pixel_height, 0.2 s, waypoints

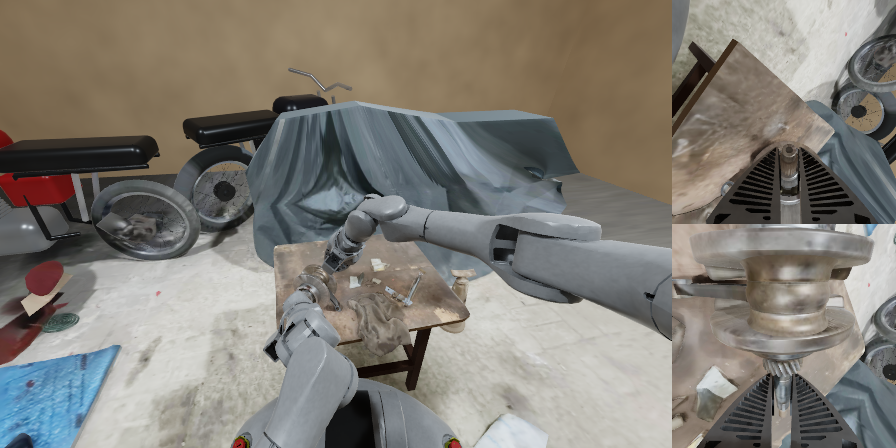R -10 569 706, -25 83 50, -78 -48 40, 23. L -96 569 537, -15 59 80, -69 -64 34, 23. Base. Camera 628, 0 50 86, 100 0 0

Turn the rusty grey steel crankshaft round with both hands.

R332265061501500499517 L301303062501500500517 B500500500
